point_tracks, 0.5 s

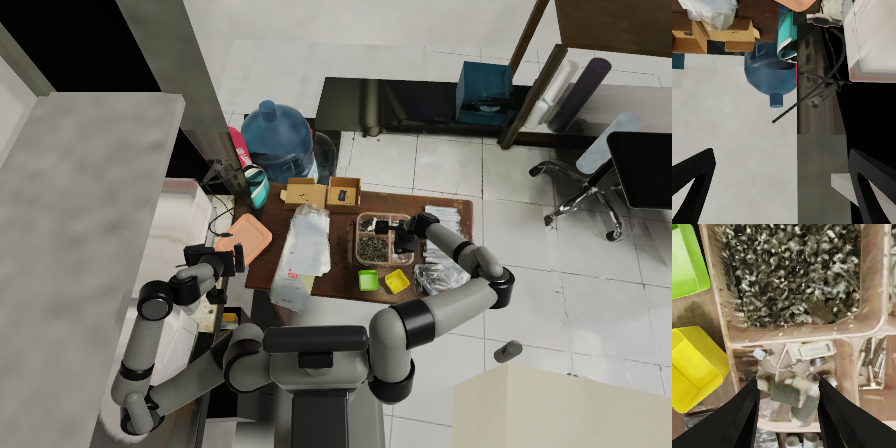R 210 79 1326, -21 51 84, 17 -82 54, 36. L -289 59 995, -1 -40 92, -100 2 0, 89. Camera 1281, 0 -47 -88
0: (411.5, 229.8, 1.225)
1: (397.7, 254.7, 1.310)
2: (399.2, 240.4, 1.341)
10: (208.0, 271.8, 0.885)
11: (199.9, 247.8, 0.995)
12: (243.3, 247.0, 0.995)

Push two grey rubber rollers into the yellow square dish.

0: (412.0, 228.8, 1.223)
1: (399.1, 248.8, 1.319)
2: (399.5, 243.7, 1.330)
